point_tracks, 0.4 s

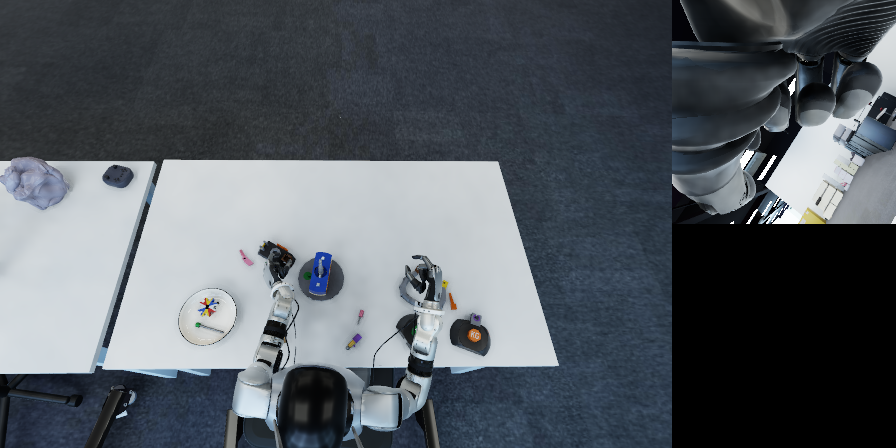R 202 105 913, -80 -60 9, 58 -80 -16, 24, tips -40 75 129, -38 113 129, -32 75 77, -47 78 73, -57 81 60. L -175 117 1143, 49 -60 63, -86 -43 26, 37, tips 12 73 133, 10 123 131, 14 81 76, 29 84 75, 42 84 66. Camera 1121, 2 -48 -88
0: (447.4, 290.3, 0.902)
1: (405.7, 269.2, 0.916)
2: (415.8, 256.5, 0.909)
3: (-0.040, 0.075, 0.129)
4: (-0.038, 0.113, 0.129)
5: (-0.032, 0.075, 0.077)
6: (-0.047, 0.078, 0.073)
7: (-0.057, 0.081, 0.060)
10: (261.8, 284.2, 1.068)
11: (277.2, 254.9, 1.150)
12: (291.1, 262.6, 1.136)
13: (0.012, 0.073, 0.133)
14: (0.010, 0.123, 0.131)
15: (0.014, 0.081, 0.076)
16: (0.029, 0.084, 0.075)
17: (0.042, 0.084, 0.066)

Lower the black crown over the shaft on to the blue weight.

0: (447.3, 290.3, 0.902)
1: (405.3, 269.7, 0.917)
2: (416.2, 256.0, 0.909)
3: (-0.040, 0.076, 0.128)
10: (263.5, 283.1, 1.066)
11: (278.8, 253.6, 1.148)
12: (293.7, 262.4, 1.133)
14: (0.010, 0.122, 0.131)
